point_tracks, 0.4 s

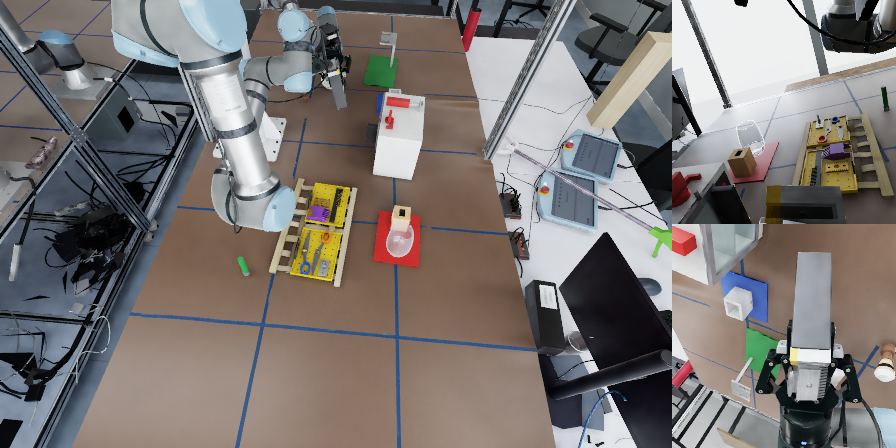R -37 -590 1163, 24 -27 93, -93 21 30, 64. L 1 -534 1292, 13 96 -26, -96 18 20, 43. Camera 1014, 1 -57 -82
0: (314.4, 41.5, 1.051)
1: (336.5, 44.8, 1.150)
2: (313.7, 53.9, 1.175)
10: (332.3, 55.2, 1.323)
11: (328.2, 83.9, 1.299)
12: (344.4, 79.5, 1.286)

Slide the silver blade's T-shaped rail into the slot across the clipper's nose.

0: (324.0, 38.8, 1.103)
1: (342.8, 55.8, 1.214)
2: (319.8, 61.3, 1.228)
10: (333.6, 64.5, 1.349)
11: (334.5, 91.1, 1.318)
12: (340.4, 90.1, 1.316)
